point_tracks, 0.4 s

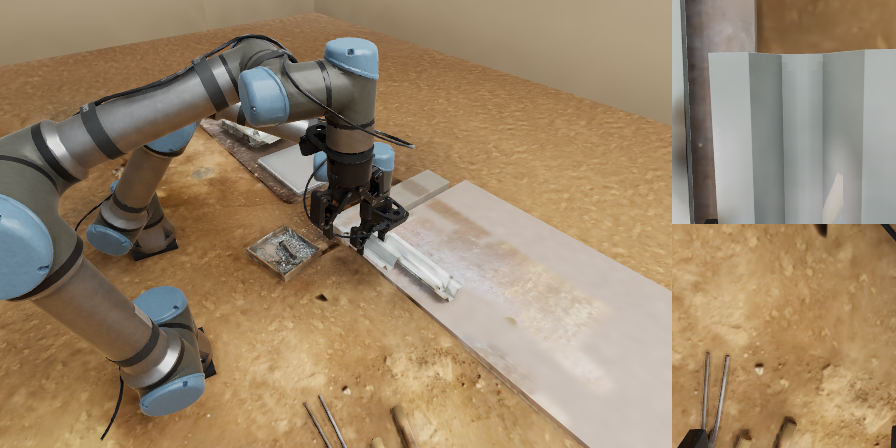R 22 6 735, 0 76 65, 78 -40 48, 87. L 100 65 1134, 0 76 65, -77 41 -49, 78. Camera 909, 1 -76 -65
0: (349.2, 172.7, 0.658)
1: (324.7, 239.0, 0.710)
2: (368.8, 215.8, 0.761)
10: (373.4, 214.1, 1.057)
11: (358.0, 254.1, 1.110)
12: (382.7, 239.1, 1.159)

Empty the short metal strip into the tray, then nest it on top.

0: (349.1, 172.6, 0.658)
1: (324.6, 238.9, 0.710)
2: (368.9, 215.7, 0.761)
10: (403.3, 222.1, 1.035)
11: (390.9, 259.0, 1.099)
12: (405.4, 250.0, 1.127)
